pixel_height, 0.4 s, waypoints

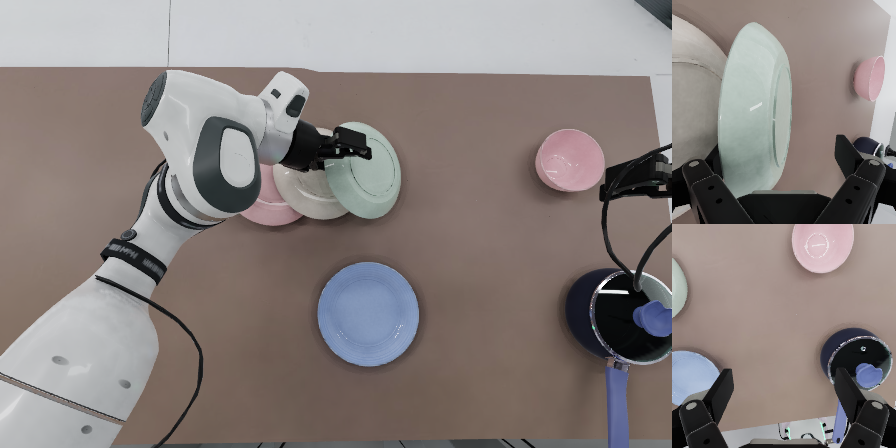R 384 427 105, 4 100 2, 99 -3 -15, 88. L 42 630 222, 71 70 3, 70 -71 2, 88. Camera 755, 2 99 17, 100 -2 0

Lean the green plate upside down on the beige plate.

L338159110498496507500
